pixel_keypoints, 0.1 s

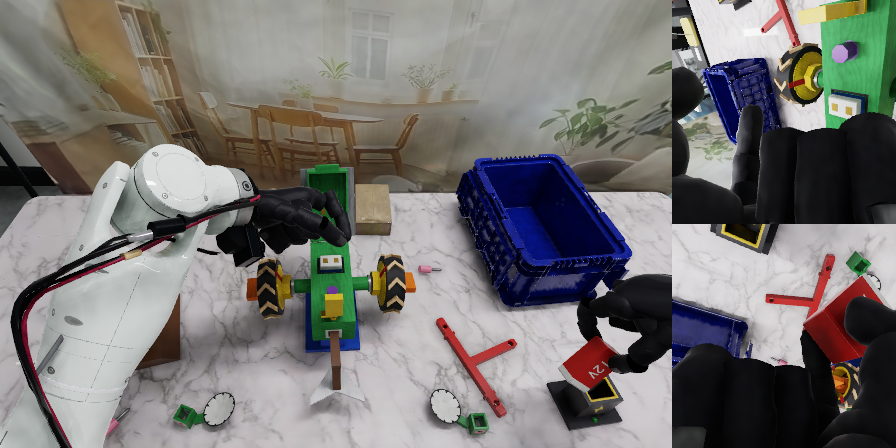R 340 161 524, -45 82 35, 4 41 -91, 22, tips -14 -141 196, -3 -164 188, -30 -137 94, -13 -136 82, 2 -128 80. L 4 23 568, 86 51 -11, 16 -7 98, 38, tips -39 142 188, -27 181 184, -29 139 86, -18 136 76, 1 130 70. Camera 715, 0 -68 -73

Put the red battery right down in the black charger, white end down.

R840589504770684510786712529t500500500i500500500 L430460500506522504500529496t501501500i500499500
